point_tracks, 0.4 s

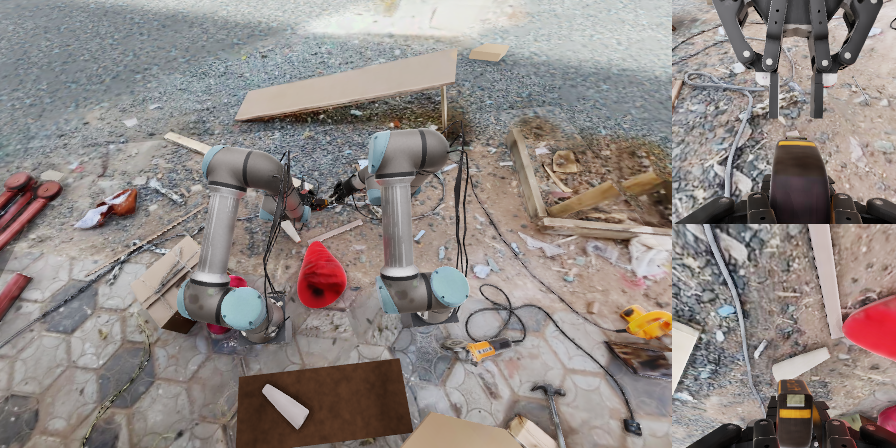R -20 -122 1425, -67 40 62, 11 88 -46, 32. L -81 -98 1456, 72 25 65, 10 88 -46, 39. Camera 1471, -2 -46 -89
0: (348.8, 187.8, 1.351)
1: (331.4, 195.1, 1.437)
2: (332.4, 203.9, 1.414)
10: (301.0, 197.2, 1.379)
11: (320.4, 209.7, 1.443)
12: (319.5, 199.8, 1.470)

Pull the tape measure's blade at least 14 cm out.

0: (346.7, 189.3, 1.360)
1: (329.5, 196.5, 1.446)
2: (330.5, 205.2, 1.423)
10: (301.1, 197.0, 1.378)
11: (320.2, 206.2, 1.451)
12: (319.9, 202.7, 1.460)
